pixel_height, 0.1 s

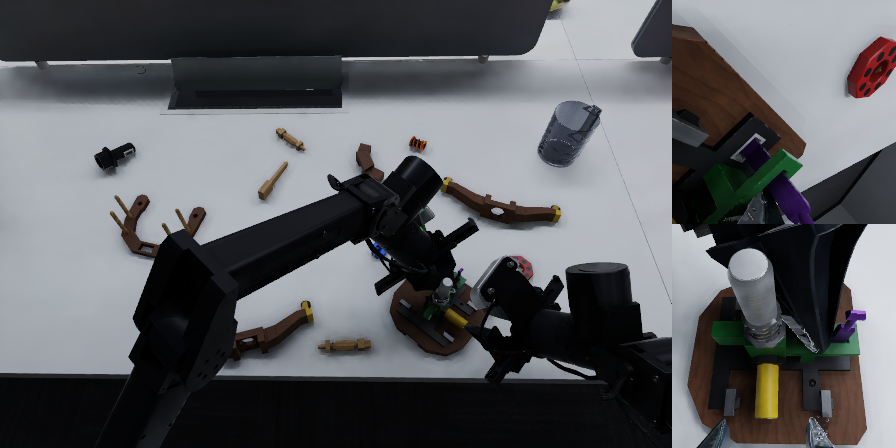R 185 638 248, -53 71 46, 66 0 76, 38. L 156 657 312, 62 77 -16, 77 -57 29, 0. Camera 707, -2 84 54, 100 3 0

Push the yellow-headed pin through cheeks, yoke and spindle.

R486294118501496503501 L449281069498501501500
